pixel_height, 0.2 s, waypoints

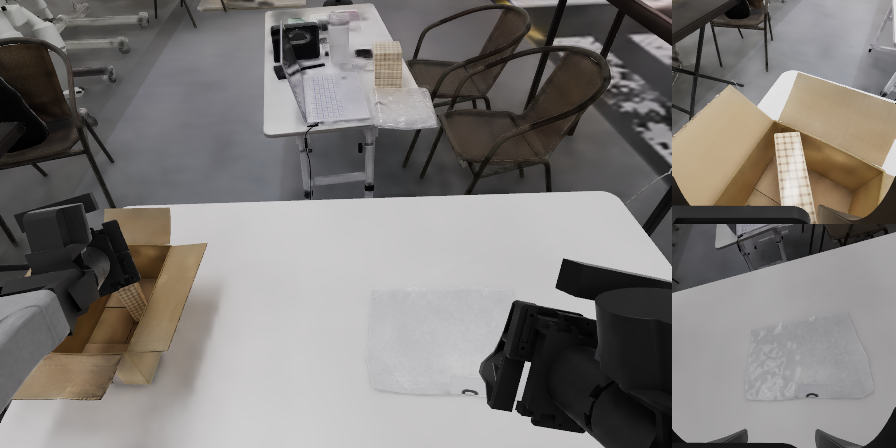R 176 432 205, -9 61 79, 97 24 -7, 58. L -391 535 431, -38 55 75, 89 0 46, 58. Camera 655, -2 70 72, 100 3 0

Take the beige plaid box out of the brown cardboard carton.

R631413227493499472500 L111268135503502502499
